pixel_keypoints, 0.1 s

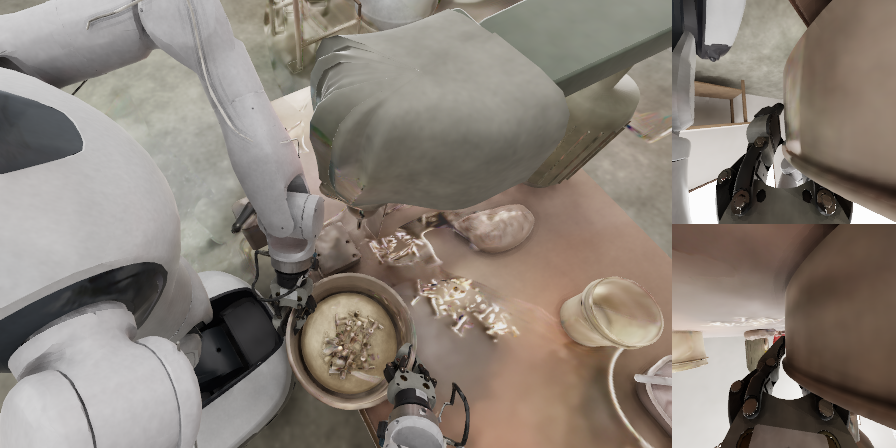R 138 250 663, 15 -32 93, -95 -31 4, 7. L -85 208 690, -4 91 41, 97 13 -18, 7. Camera 771, 0 -43 -90

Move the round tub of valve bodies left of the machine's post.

R578770482579696484569690484 L457576486463655487453651486
